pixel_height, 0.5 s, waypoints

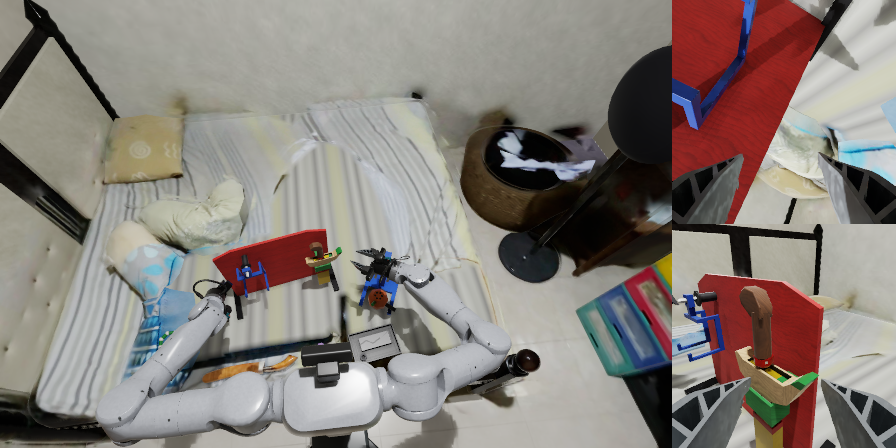R 49 1158 607, -86 19 48, 49 1 87, 45. L -474 1199 511, -19 67 71, -74 38 -56, 48. Camera 1524, -2 84 55, 100 2 0

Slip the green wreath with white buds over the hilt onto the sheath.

R356257366501500500501 L208294297513456455501
